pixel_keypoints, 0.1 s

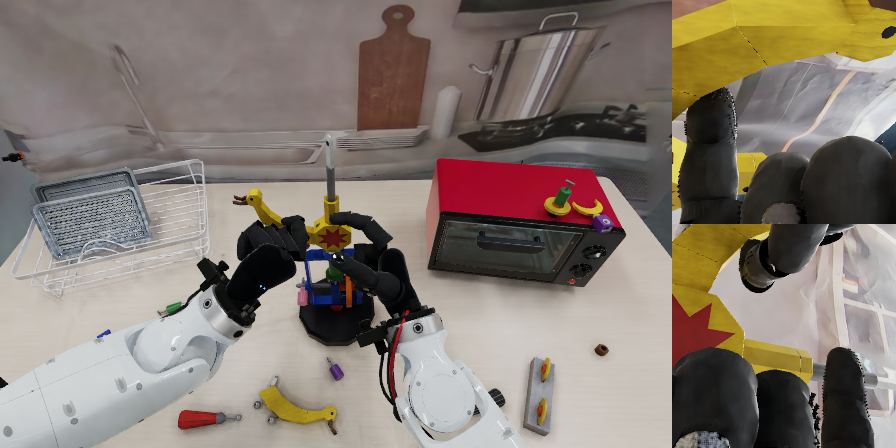R -4 28 508, -78 -43 -46, 2 72 -70, 51, tips -23 -121 197, -14 -193 196, -4 -127 90, 6 -125 86, 10 -127 69. L -72 2 587, 10 -53 84, 65 -61 -46, 26, tips -31 126 192, -10 151 169, -11 134 94, -1 132 80, 10 126 67. Camera 697, -3 -69 -72

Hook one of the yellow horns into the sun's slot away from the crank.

R559577500497500503498563497t500500500i500500500m500500500r500500500 L435577505463489501445518506t501504499i497507505r500500500
